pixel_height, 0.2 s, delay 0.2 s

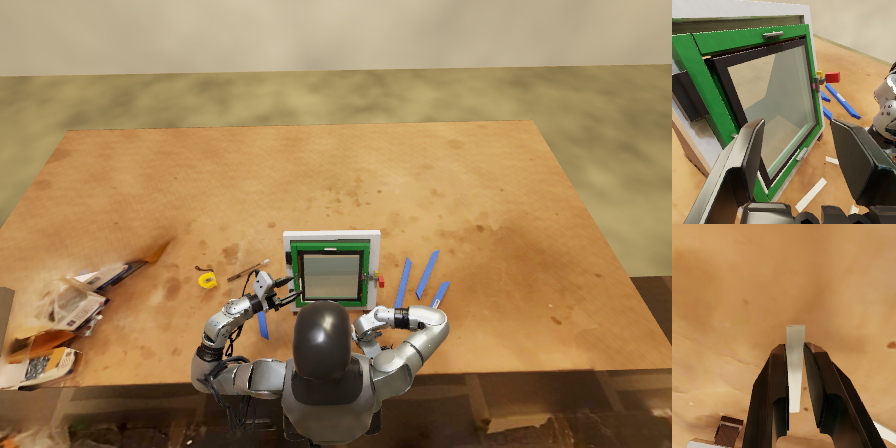R 87 1021 207, 3 100 -7, -92 0 -40, 11. L -115 804 317, 83 22 51, 55 -20 -81, 49. Camera 1034, 0 84 55, 100 0 0

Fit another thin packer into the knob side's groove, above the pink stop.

R363343032499501501489 L307289228533534519474
